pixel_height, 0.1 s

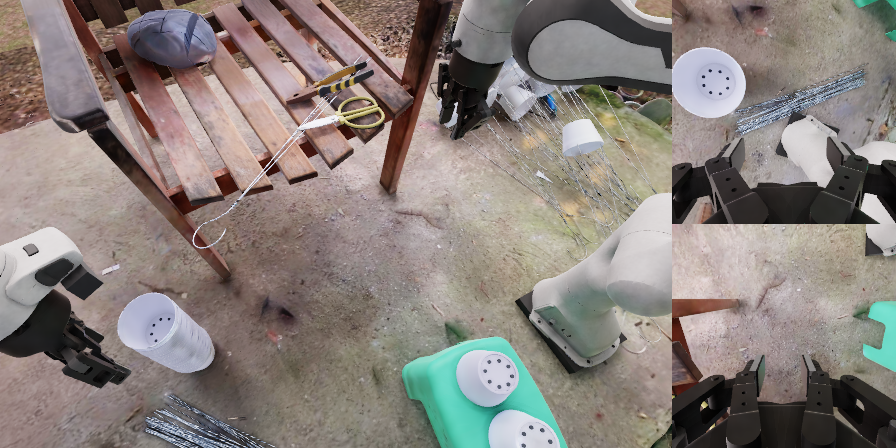R 209 498 475, -1 100 -1, 37 -1 -93, 34. L -309 526 81, 20 97 -16, 76 -26 -59, 73. Camera 969, 0 88 48, 100 0 0

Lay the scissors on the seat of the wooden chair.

done
